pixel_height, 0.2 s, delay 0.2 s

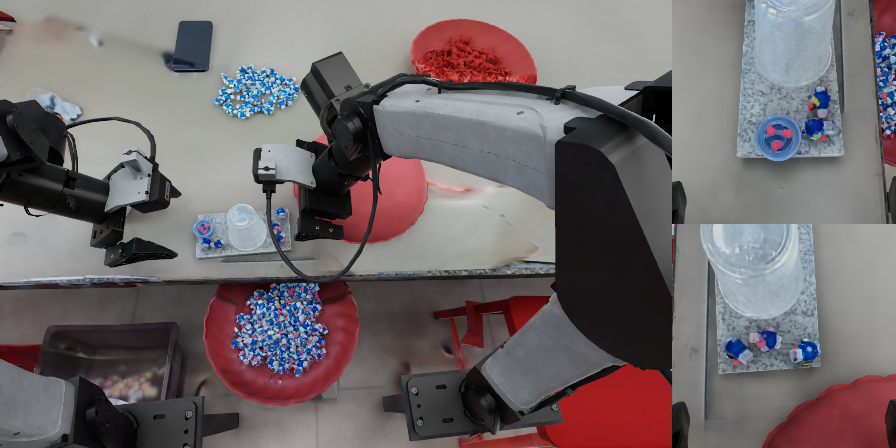R -31 507 273, -47 88 -2, -6 -1 100, 98. L -225 515 247, 66 75 9, 12 1 -99, 98. Camera 578, 4 90 43, 100 -4 0

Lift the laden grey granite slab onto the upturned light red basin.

R296210072496496503500 L174221068500502494500
